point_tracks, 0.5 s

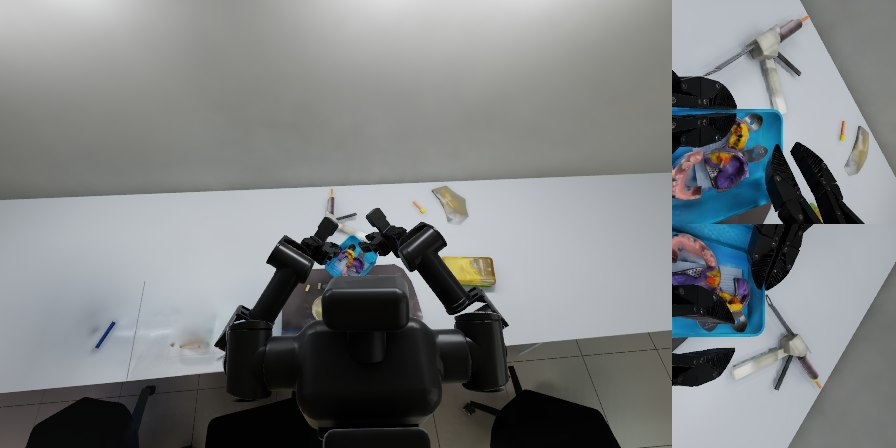R 106 65 1355, -43 3 90, 69 -63 36, 29. L 3 91 1357, 45 0 89, 73 58 -37, 3. Camera 1363, -2 -52 -86
0: (383.4, 242.3, 1.247)
1: (360.8, 246.3, 1.346)
2: (369.7, 237.6, 1.363)
10: (320.6, 251.1, 1.250)
11: (339.0, 250.9, 1.353)
12: (334.4, 247.1, 1.361)

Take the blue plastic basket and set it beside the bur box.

0: (381.5, 243.5, 1.260)
1: (361.9, 244.8, 1.365)
2: (365.6, 241.2, 1.372)
10: (320.7, 251.1, 1.250)
11: (338.8, 250.7, 1.353)
12: (334.8, 247.3, 1.361)
